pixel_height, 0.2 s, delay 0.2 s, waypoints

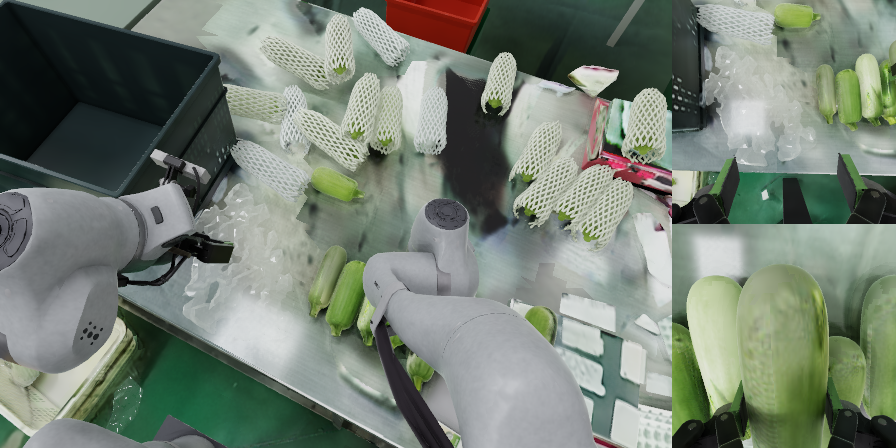R 180 934 334, 1 100 -1, 94 -2 -33, 66. L -213 625 310, 22 88 42, 92 -4 -39, 88. Camera 1032, 0 88 48, 100 0 0

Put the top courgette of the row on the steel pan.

R479305185501497501460 L205239408
